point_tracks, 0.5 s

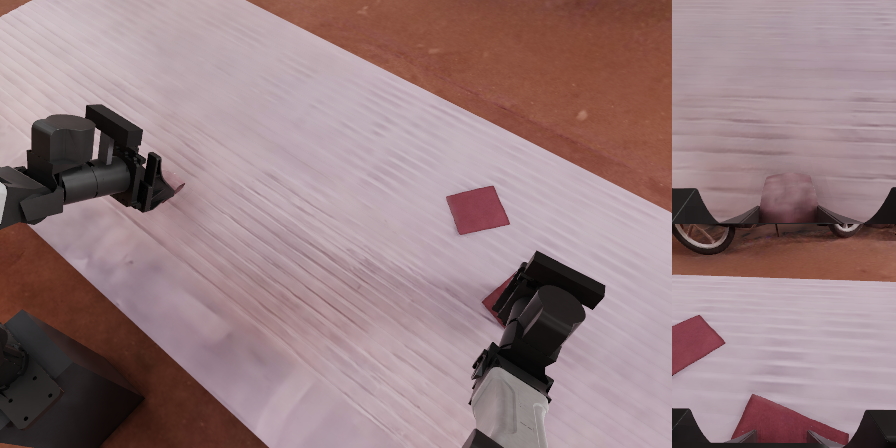R 317 122 726, 51 -44 75, 83 47 -29, 43. L -319 -66 799, 46 -26 85, 82 49 -29, 47. Camera 698, 0 -52 -86
0: (514.6, 345.8, 0.637)
1: (511.4, 288.9, 0.735)
2: (548.4, 309.1, 0.717)
10: (97.3, 202.1, 0.697)
11: (171.7, 196.2, 0.789)
12: (145.5, 178.9, 0.809)

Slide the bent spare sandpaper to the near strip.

0: (464.8, 384.8, 0.628)
1: (458.5, 324.9, 0.734)
2: (495.6, 342.5, 0.719)
10: (104.1, 238.4, 0.651)
11: (184.4, 225.7, 0.735)
12: (160.6, 205.9, 0.756)
